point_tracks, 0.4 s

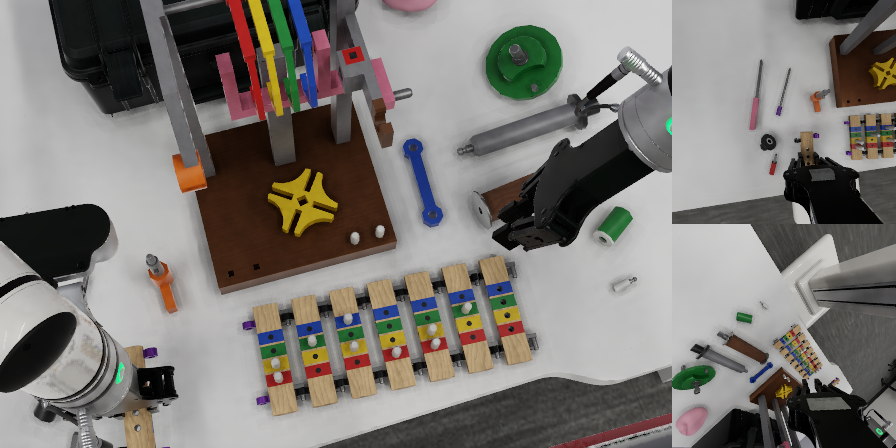R 138 0 700, -51 43 74, -30 72 -63, 18. L -170 151 765, 1 33 94, 98 -19 6, 23. Camera 822, 0 -34 -94
0: (632.5, 146.3, 0.611)
1: (519.3, 205.9, 0.712)
2: (510.5, 241.6, 0.688)
10: (97.8, 379.4, 0.652)
11: (159.2, 398.3, 0.766)
12: (109.0, 408.5, 0.764)

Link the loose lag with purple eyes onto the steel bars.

0: (625.1, 151.7, 0.619)
1: (514.1, 211.4, 0.719)
2: (502.5, 244.3, 0.694)
10: (113.1, 373.1, 0.639)
11: (175.5, 388.9, 0.753)
12: (141.8, 397.0, 0.753)
